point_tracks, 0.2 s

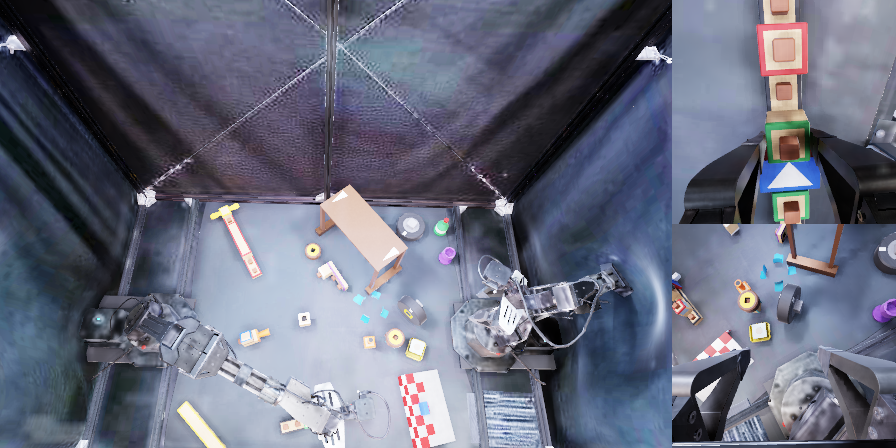R 339 198 1014, -54 24 80, 48 -69 53, 61. L -7 495 1092, 14 38 91, 22 89 -40, 31. Camera 1245, 3 -42 -91
0: (522.0, 301.8, 0.918)
1: (471.8, 319.9, 0.993)
2: (482.1, 293.0, 1.036)
10: (325.8, 417.1, 0.982)
11: (335.4, 425.9, 1.081)
12: (331.1, 405.0, 1.102)

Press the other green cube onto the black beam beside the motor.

0: (522.1, 301.8, 0.918)
1: (471.9, 319.9, 0.993)
2: (482.1, 293.1, 1.035)
10: (325.1, 416.7, 0.989)
11: (333.8, 422.7, 1.092)
12: (330.6, 407.3, 1.107)
